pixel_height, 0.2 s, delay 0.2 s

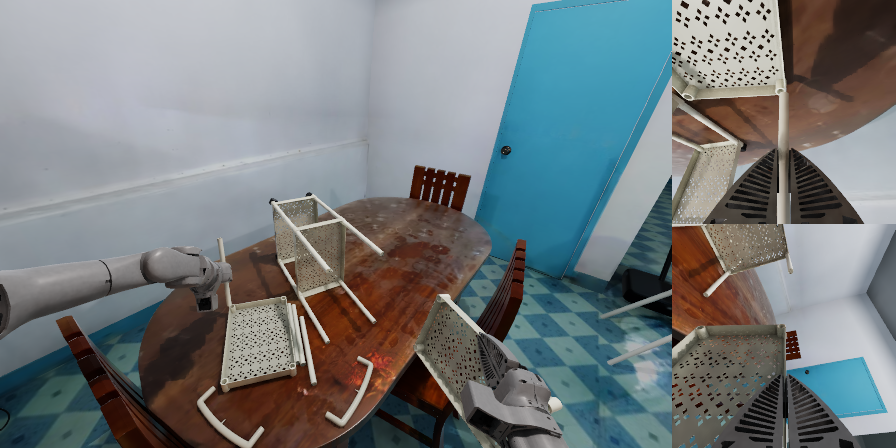R 328 484 411, 15 12 98, 24 -97 8, 2. L -364 575 720, -13 67 73, -98 1 -18, 13. Base. Camera 728, 1 45 89, 100 -1 0

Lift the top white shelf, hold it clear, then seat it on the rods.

R486339246499501498498 L224280153500500500487
